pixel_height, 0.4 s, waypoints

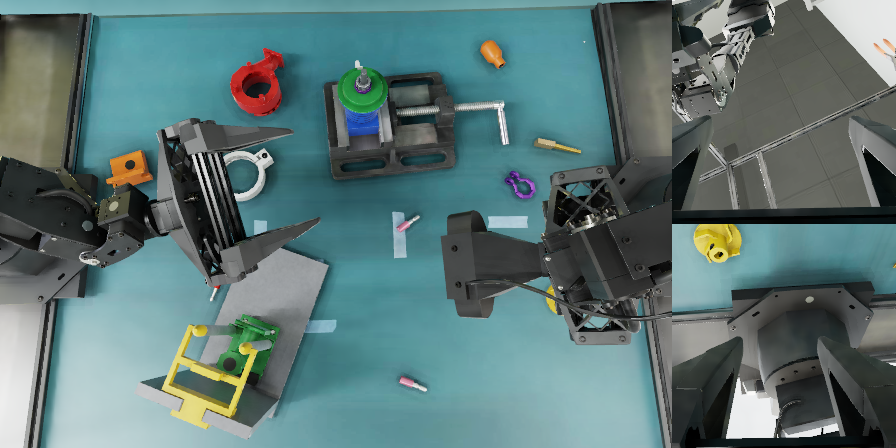R 244 476 76, 37 91 16, -8 -14 99, 41. L -45 386 131, 95 -25 20, -28 -33 90, 77. Camera 673, -2 97 23, 100 2 0

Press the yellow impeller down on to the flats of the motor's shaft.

R590299131494446485501 L294179287500500500501
